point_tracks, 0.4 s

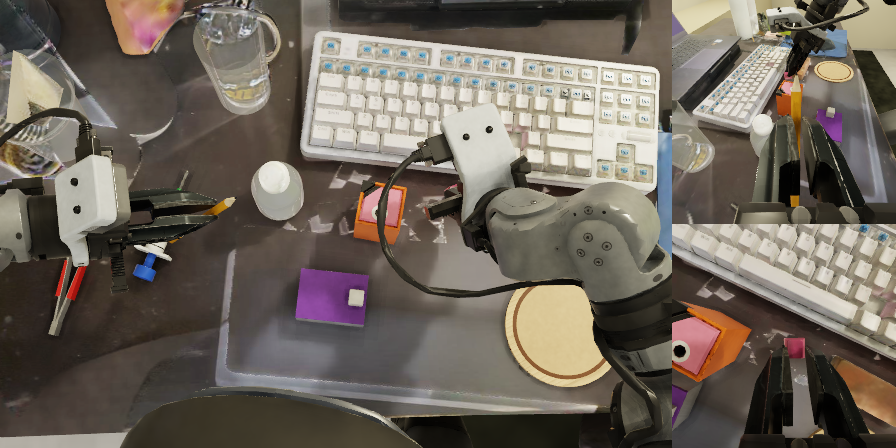R 119 -28 696, -15 -21 96, 94 -32 8, 13. L -108 -10 595, 94 -10 33, 18 96 -21, 7. Camera 729, 0 -23 -97
0: (509.3, 221.1, 0.580)
1: (445.0, 199.9, 0.694)
2: (477.0, 189.1, 0.697)
10: (46.1, 227.2, 0.555)
11: (206.1, 227.3, 0.592)
12: (201.3, 195.8, 0.598)

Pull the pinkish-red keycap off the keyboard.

0: (496.2, 240.7, 0.601)
1: (439.3, 217.5, 0.716)
2: (457.8, 209.8, 0.717)
10: (46.3, 226.9, 0.555)
11: (205.6, 223.5, 0.593)
12: (202.2, 200.0, 0.597)
